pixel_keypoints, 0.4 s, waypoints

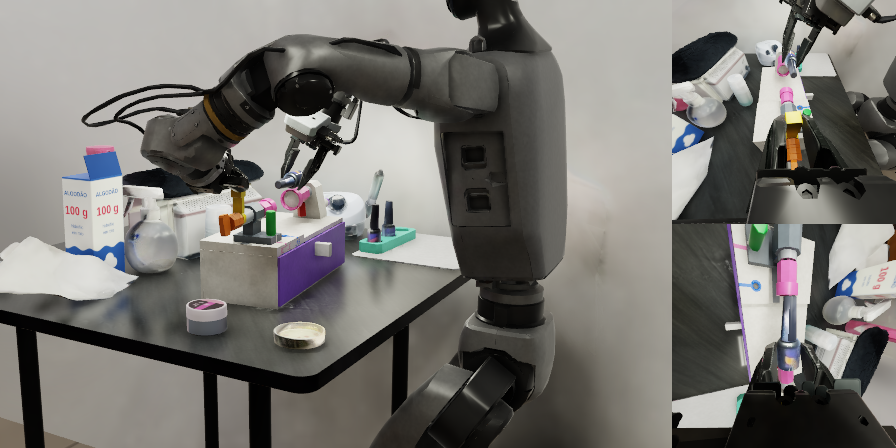R -64 -69 1195, -44 87 20, -85 -48 22, 25. L -132 -53 1057, 35 24 91, 92 12 -38, 17. Camera 340, 1 -98 -21

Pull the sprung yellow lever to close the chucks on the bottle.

R492325500463437502453428497 L353404492406451496392449490
